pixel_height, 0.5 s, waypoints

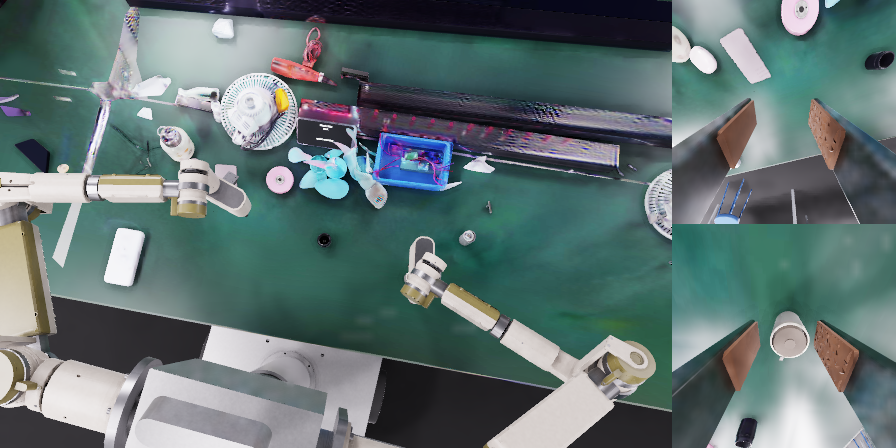R 198 1373 133, -1 100 0, -8 0 -100, 50. L -257 1220 291, 0 100 1, 87 0 -49, 49. Camera 1420, 0 98 19, 100 0 0

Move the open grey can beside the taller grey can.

R413277051500500500477 L228204200500500500501
